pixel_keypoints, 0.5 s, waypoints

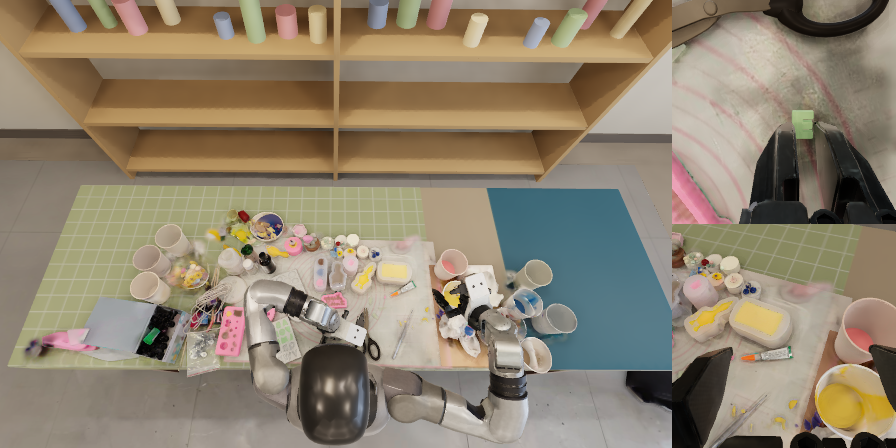R 282 154 837, -30 -38 87, 94 -28 20, 81. L 11 319 971, 22 55 81, -41 80 -43, 11. Camera 1024, 1 -45 -89

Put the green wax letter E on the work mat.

R646637500 L495646498502675498507654502
